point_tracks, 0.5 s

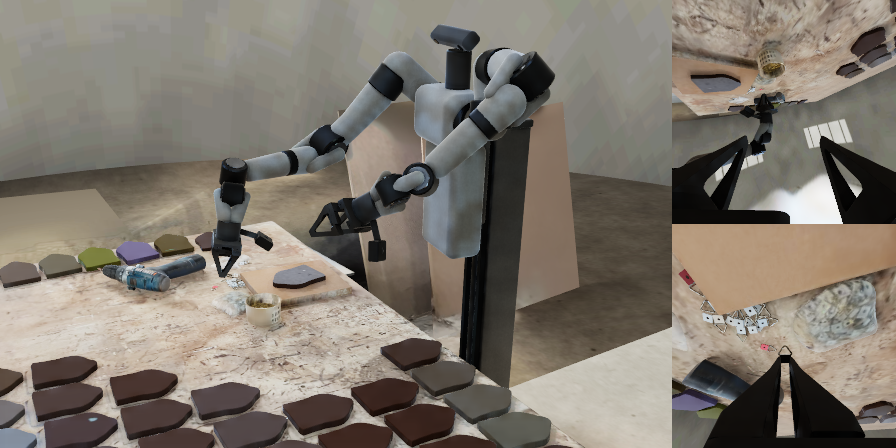R -274 116 1927, -17 94 31, 16 33 -93, 10. L -21 14 1669, -78 42 45, -48 5 -87, 90. Camera 824, 0 -94 -34
0: (229.0, 225.5, 1.890)
1: (222.4, 269.7, 1.941)
2: (222.8, 274.5, 1.913)
10: (372.0, 205.6, 1.615)
11: (312.5, 232.0, 1.621)
12: (338.5, 229.2, 1.717)

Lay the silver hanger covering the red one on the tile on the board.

0: (241.3, 218.8, 1.882)
1: (237.6, 262.4, 1.938)
2: (234.1, 266.9, 1.912)
10: (372.1, 205.7, 1.615)
11: (312.5, 232.1, 1.621)
12: (338.5, 229.2, 1.717)
